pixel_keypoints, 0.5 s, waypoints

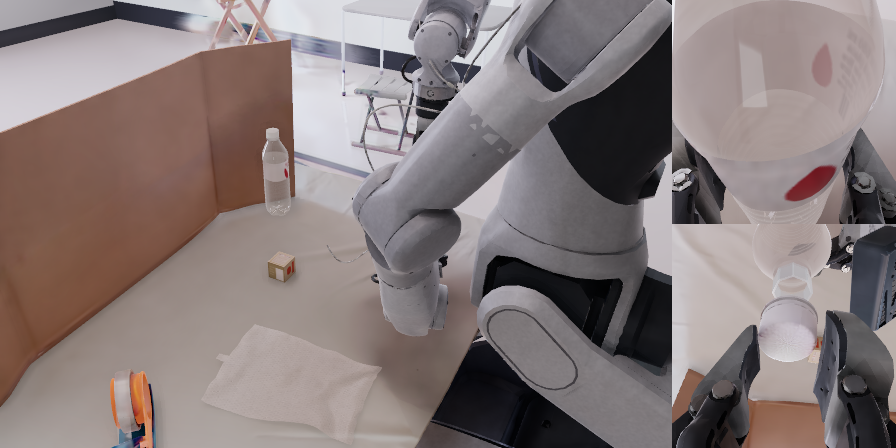R 171 -104 1108, 0 84 54, -31 51 -80, 32. L 175 39 1211, 16 -40 90, 99 9 -14, 69. Camera 779, 0 -85 -53

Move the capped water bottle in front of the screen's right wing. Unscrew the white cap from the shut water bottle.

R596329500591414489589421512 L582569500597530502570526498
